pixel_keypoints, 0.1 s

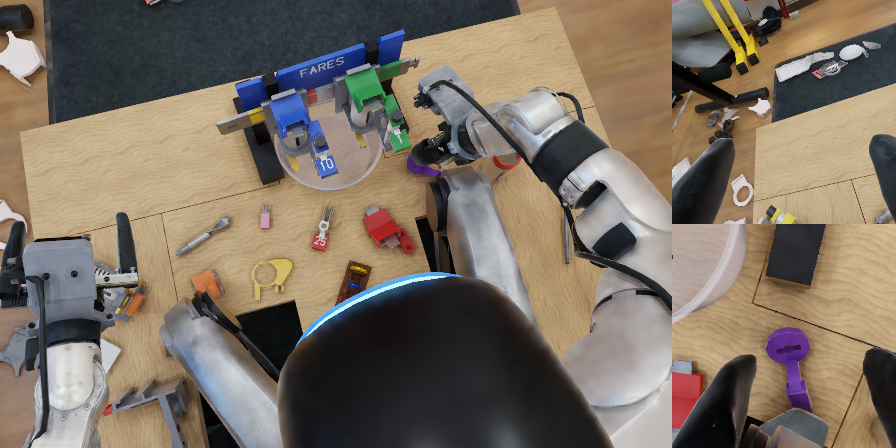R 145 -114 744, -27 -4 96, 83 -51 22, 59. L -273 6 530, -26 -84 48, 91 -5 40, 83. Camera 942, 0 -22 -97

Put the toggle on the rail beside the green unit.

R644376511579413509619376510 L230669486282498486163509476
